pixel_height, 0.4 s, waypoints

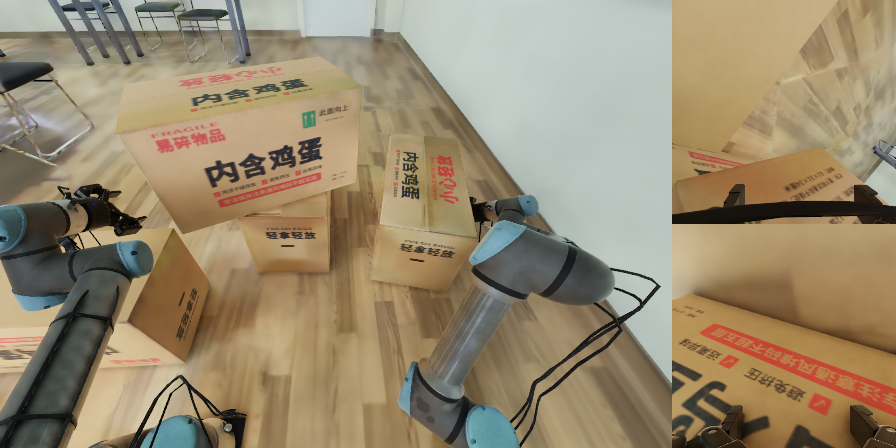R 507 835 818, -48 71 52, -17 50 -85, 88. L -571 509 540, -1 59 81, -64 -62 45, 87. Camera 973, 0 73 68, 100 0 0

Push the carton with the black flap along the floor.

R443213137500497500500 L130199469504506507500
